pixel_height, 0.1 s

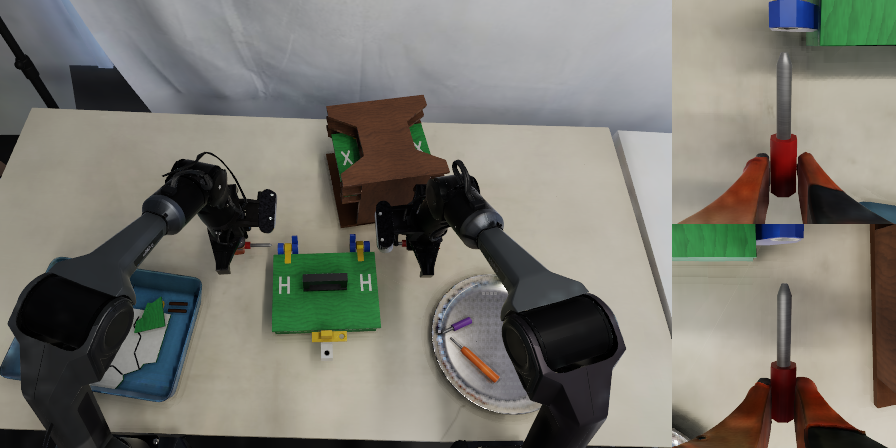R 160 783 371, -8 99 13, -2 -13 99, 12. L -164 788 365, 8 100 2, 2 1 -100, 12. Camera 878, 2 89 46, 100 -2 0

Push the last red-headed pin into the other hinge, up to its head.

R406244084500498500488 L240247083499499499488
